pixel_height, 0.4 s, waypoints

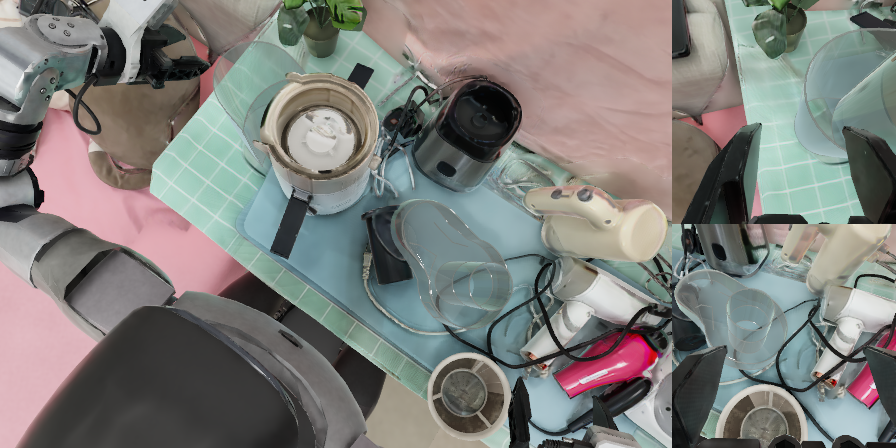R 241 544 -87, 18 58 79, 97 3 -24, 80. L -180 541 319, 52 74 43, 65 -2 -76, 46. Camera 765, 0 98 19, 100 0 0

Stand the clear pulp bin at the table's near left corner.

L218045209498492503494
